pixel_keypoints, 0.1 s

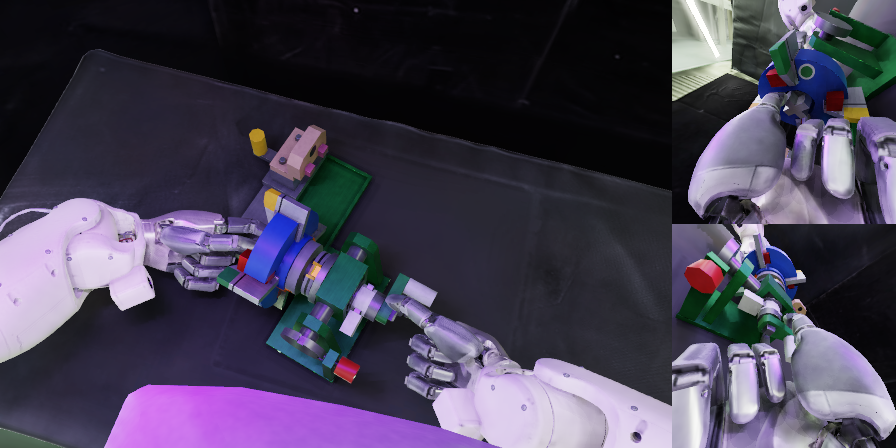R 70 105 701, -86 -43 26, -9 -38 -92, 38, tips -47 -69 201, -43 -115 201, -21 -75 99, -2 -79 92, 15 -87 82. L -98 33 742, 91 28 -31, 33 0 94, 42, tips -50 72 199, -49 125 200, -20 75 102, 0 77 96, 19 83 84. Camera 796, 0 -40 -92

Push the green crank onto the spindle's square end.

R657706494566643498566625492t500500500i500501500l500500500 L349498501437534509411538493t497495501i498504501m500500500r500500500
